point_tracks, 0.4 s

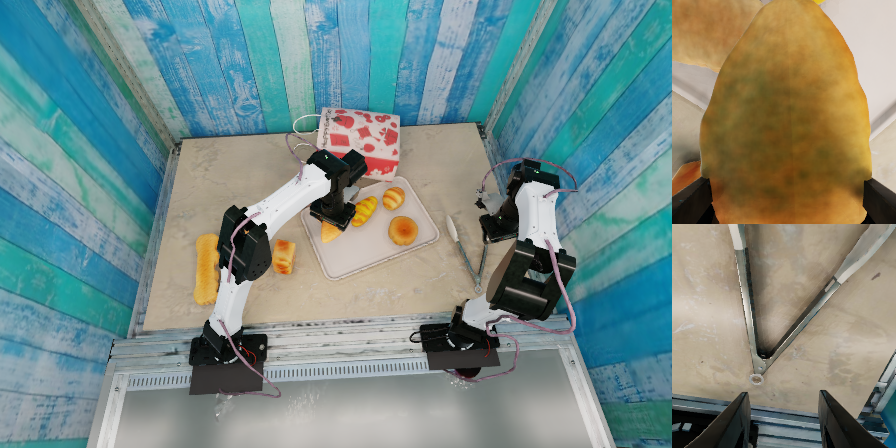R 412 39 939, 2 50 86, 96 -24 12, 34. L -7 0 974, 2 49 87, 87 42 -26, 59. Camera 980, -2 -49 -87
0: (510.4, 215.0, 0.835)
1: (482.7, 241.4, 0.936)
2: (501.2, 236.5, 0.942)
10: (332.1, 199.9, 0.869)
11: (346.2, 230.0, 0.963)
12: (321.2, 217.8, 0.984)

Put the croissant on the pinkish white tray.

0: (510.5, 215.1, 0.835)
1: (482.7, 241.5, 0.936)
2: (501.3, 236.6, 0.942)
10: (354.9, 214.7, 0.903)
11: (360.6, 238.8, 1.003)
12: (349.2, 232.4, 1.015)
